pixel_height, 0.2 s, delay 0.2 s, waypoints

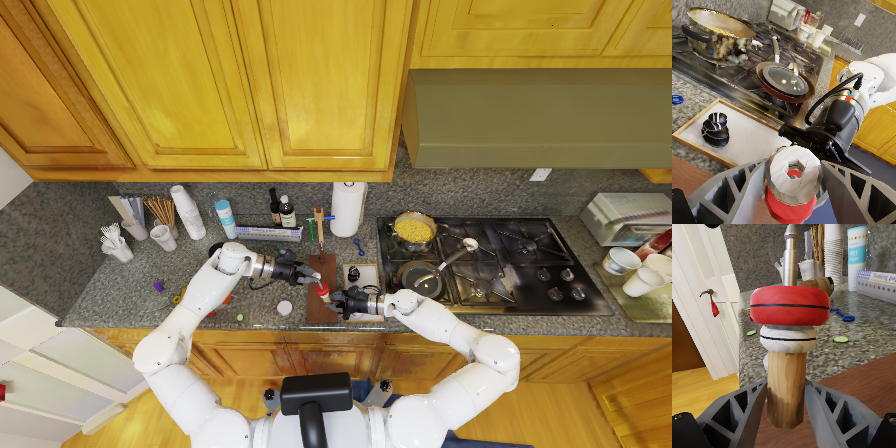R -42 1004 527, -94 26 22, 27 21 94, 23. L -85 896 562, 91 42 3, 21 -38 -90, 35. Camera 1111, -1 74 68, 100 1 0

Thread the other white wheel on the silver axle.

R328300107500500501477 L315277213500500500465
